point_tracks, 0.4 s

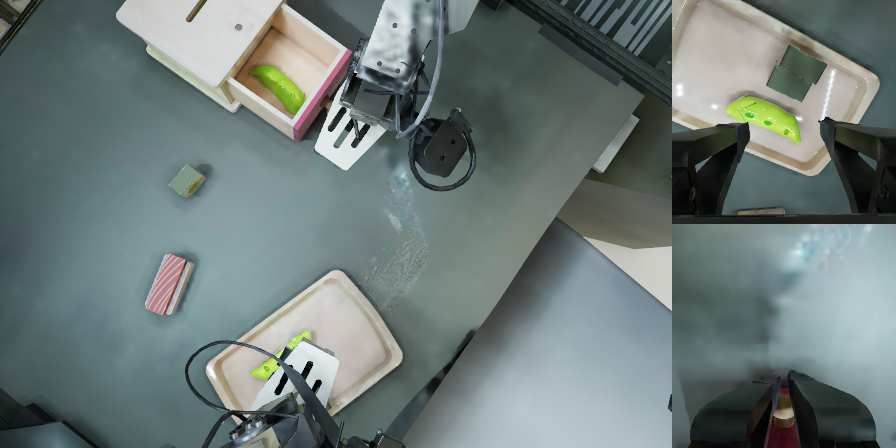R 21 -130 687, -8 3 100, -57 82 -7, 4. L -54 189 624, 1 9 100, -46 89 -7, 51. Camera 727, -1 -8 -100
0: (365.8, 93.3, 0.567)
1: (358.4, 111.0, 0.688)
2: (347.2, 126.9, 0.686)
10: (274.9, 419.7, 0.505)
11: (273.4, 420.5, 0.622)
12: (302.5, 363.2, 0.627)

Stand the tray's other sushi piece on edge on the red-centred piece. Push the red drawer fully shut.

0: (365.6, 94.2, 0.569)
1: (358.0, 112.1, 0.689)
2: (347.2, 127.4, 0.688)
10: (287.1, 430.7, 0.499)
11: (276.1, 423.8, 0.617)
12: (320.6, 375.9, 0.621)
